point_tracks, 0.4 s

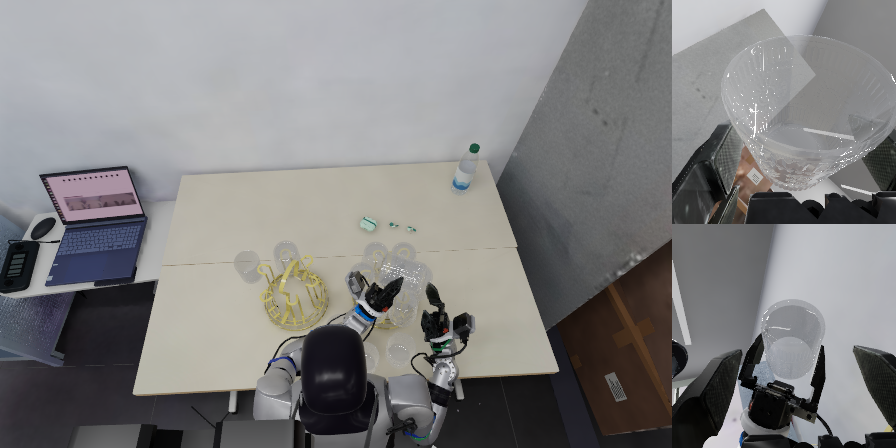R 212 176 881, -35 -81 -48, 28 -58 77, 82. L 146 113 858, 58 -74 -34, -21 27 -94, 75. Camera 1128, -3 -55 -83
0: (439.2, 334.5, 0.939)
1: (425.5, 316.7, 0.842)
2: (429.6, 284.6, 0.920)
10: (368.3, 309.5, 0.898)
11: (399.6, 282.7, 0.813)
12: (401.7, 266.3, 0.902)

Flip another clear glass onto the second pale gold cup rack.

0: (434.7, 322.6, 0.919)
1: (420.1, 303.0, 0.822)
2: (424.6, 271.3, 0.901)
10: (368.2, 309.5, 0.898)
11: (399.8, 281.1, 0.821)
12: (401.5, 267.6, 0.894)
